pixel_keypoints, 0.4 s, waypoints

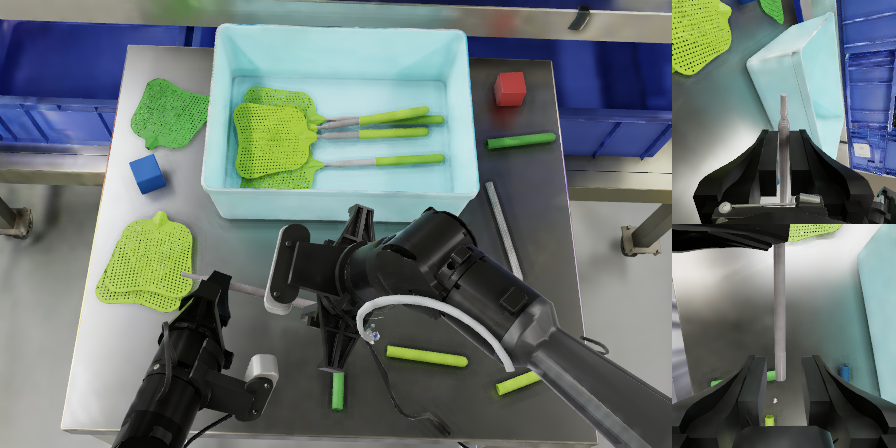R -21 77 748, -40 22 89, 19 -93 32, 25. L -125 67 753, 18 -62 76, 30 -70 -64, 8. Camera 842, 3 -41 -91

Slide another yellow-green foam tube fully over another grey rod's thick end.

R640643593593714577596650584 L344727500385585504382603496
